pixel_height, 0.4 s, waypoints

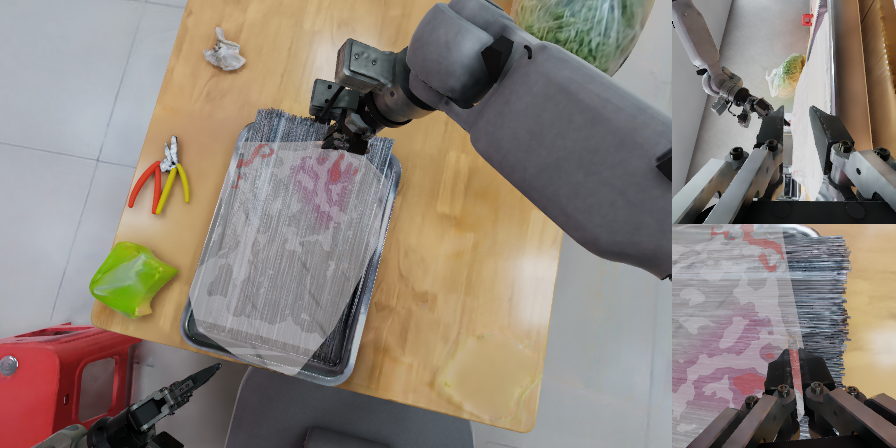R -45 610 232, -49 87 3, 7 0 100, 9. L -216 616 -120, 83 -3 56, 4 100 0, 21. Camera 690, -5 99 16, 100 5 0

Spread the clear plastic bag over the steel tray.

R325144081500500500515 L184371111476479492501
